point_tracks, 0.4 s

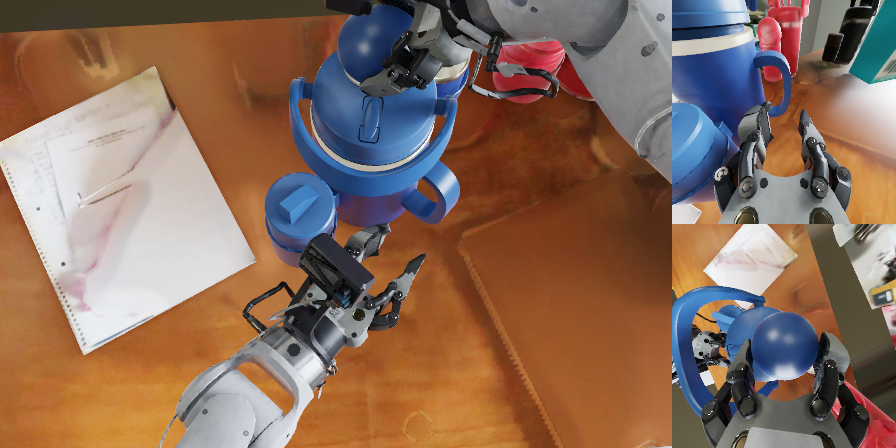R 42 -167 799, -59 9 80, 27 -91 30, 85. L 68 27 888, 67 -68 30, 74 64 -22, 36. Camera 977, 0 -32 -95
0: (471.1, 12.0, 0.703)
1: (366.0, 96.7, 0.783)
2: (393.8, 3.2, 0.815)
10: (323.4, 330.1, 0.853)
11: (420.1, 266.1, 0.882)
12: (380.5, 232.3, 0.894)

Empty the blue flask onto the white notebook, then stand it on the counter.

0: (506.6, -7.4, 0.666)
1: (396.0, 59.9, 0.752)
2: (415.9, 1.1, 0.772)
10: (323.5, 330.1, 0.853)
11: (420.0, 266.0, 0.882)
12: (380.8, 232.5, 0.894)
